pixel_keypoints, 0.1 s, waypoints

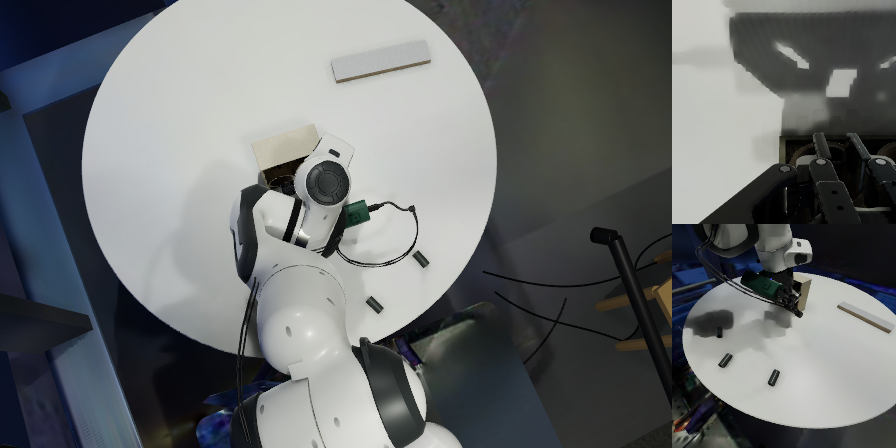R -55 -93 1241, -12 -9 99, -95 31 -9, 18. Camera 1212, 0 -25 -97

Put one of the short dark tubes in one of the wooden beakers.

R480436505480432504471436505
